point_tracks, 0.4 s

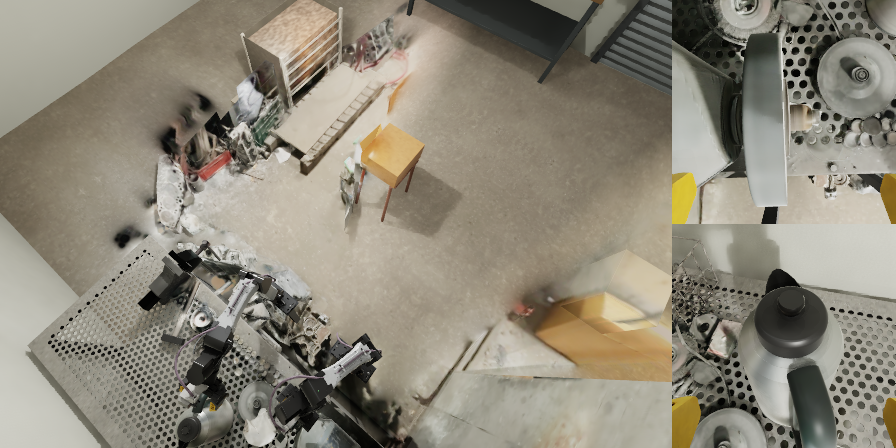R -458 592 1135, -35 91 21, -91 -39 17, 93. L -145 649 1165, -31 68 67, -76 -60 26, 94. Camera 1639, 0 -40 -92
0: (209.3, 371.0, 1.110)
1: (213.8, 408.5, 1.126)
2: (185.6, 392.4, 1.145)
10: (302.5, 400.9, 1.085)
11: (282.3, 400.0, 1.180)
12: (306.2, 424.7, 1.150)

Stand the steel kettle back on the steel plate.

done
